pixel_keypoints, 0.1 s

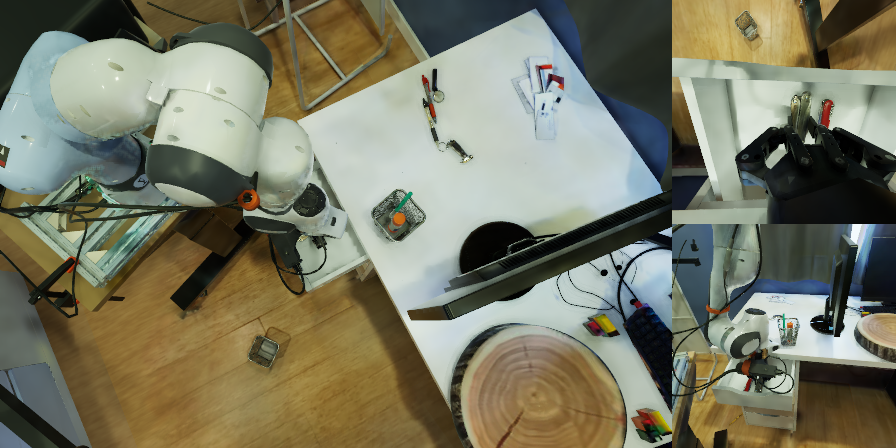R -71 15 1153, -4 18 98, -50 -86 14, 31. Camera 1038, 0 -21 -98

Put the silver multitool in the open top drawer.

R478501510482519510478509507
